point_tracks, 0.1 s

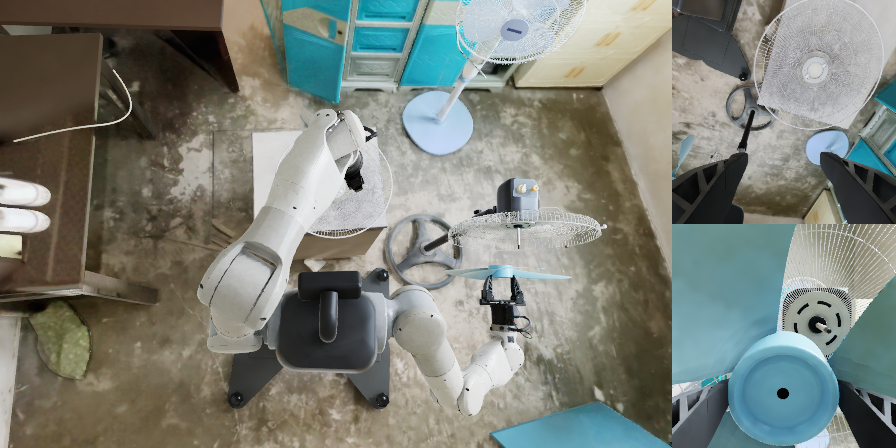R 544 173 1257, 3 -98 18, 100 4 7, 71. L 40 -133 945, 15 9 98, -40 -91 14, 55. Camera 1409, 7 -27 -96
0: (501.8, 313.1, 1.235)
1: (486.6, 275.6, 1.254)
2: (513.1, 276.4, 1.260)
10: (345.9, 158.4, 0.827)
11: (345.8, 157.6, 0.951)
12: (357.9, 184.2, 0.940)

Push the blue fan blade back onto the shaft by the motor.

0: (504.8, 313.8, 1.236)
1: (495.6, 276.4, 1.256)
2: (510.3, 276.9, 1.259)
10: (345.9, 158.4, 0.827)
11: (345.8, 157.5, 0.951)
12: (357.9, 184.3, 0.940)
